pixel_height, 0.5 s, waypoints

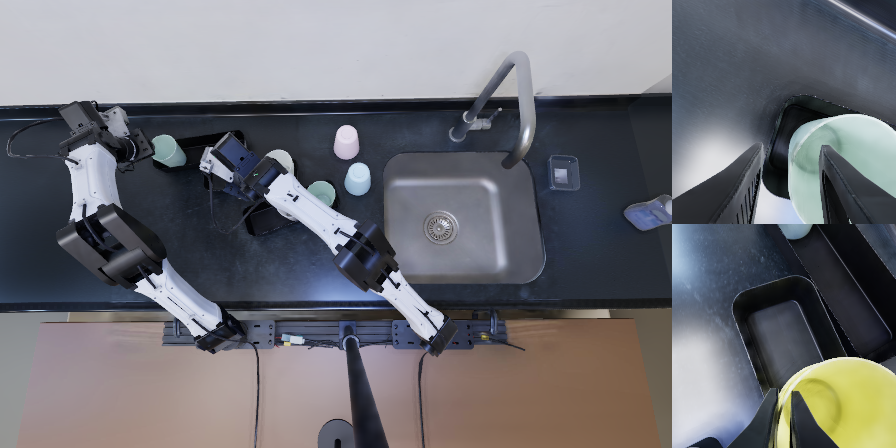R -273 767 302, -53 80 29, 36 -10 93, 8. L -521 777 390, -10 88 46, 91 -11 41, 33. Camera 875, -1 97 23, 100 2 0

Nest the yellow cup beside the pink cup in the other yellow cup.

R236177100501501502492 L150153082496500498501
